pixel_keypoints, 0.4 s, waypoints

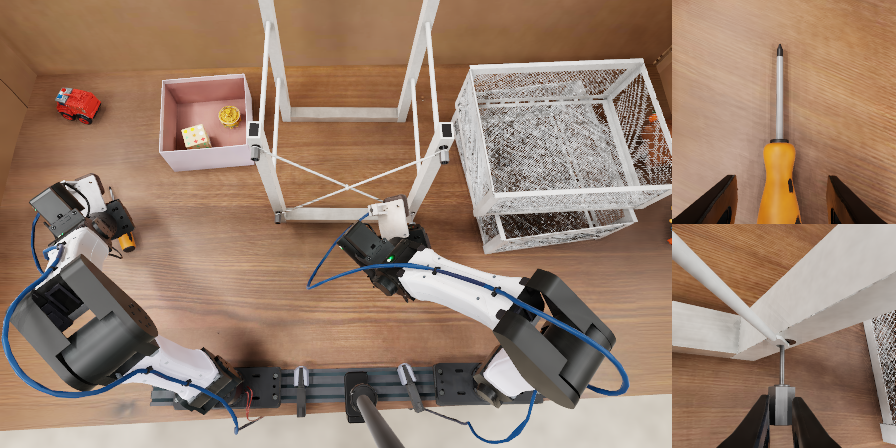R 154 12 867, 39 -40 83, 86 -17 -48, 13. L -471 -16 892, -26 -23 94, 90 -41 15, 44. Camera 893, 0 -34 -94

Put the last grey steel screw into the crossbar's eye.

R560544504570506500579503507 L263509500295478501263499500
